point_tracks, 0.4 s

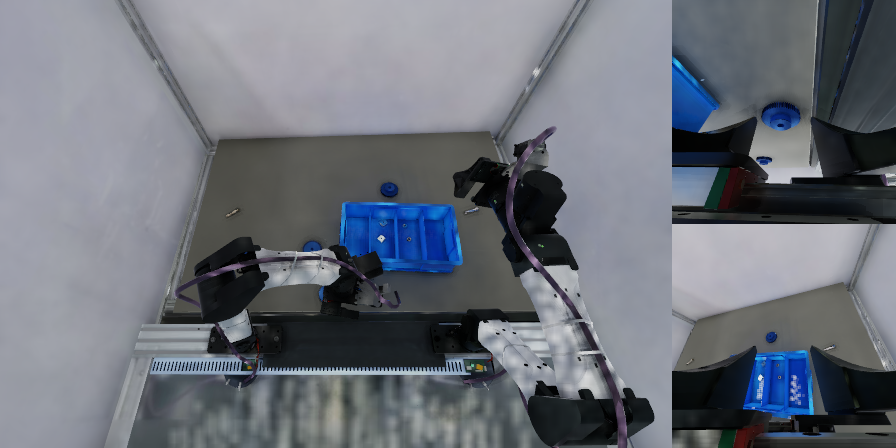R 330 -108 676, -3 -73 68, 97 14 19, 84. L -11 207 839, 4 48 87, -17 87 -47, 84. Camera 855, -4 -48 -87
0: (496.2, 214.2, 0.595)
1: (455.9, 174.3, 0.666)
2: (494.7, 181.8, 0.686)
10: (329.9, 282.1, 0.734)
11: (328.9, 312.5, 0.814)
12: (335.3, 277.6, 0.863)

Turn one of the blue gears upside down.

0: (493.1, 217.9, 0.594)
1: (449.3, 179.7, 0.665)
2: (485.7, 187.0, 0.693)
10: (327.9, 282.1, 0.741)
11: (327.2, 312.4, 0.822)
12: (333.1, 277.7, 0.871)
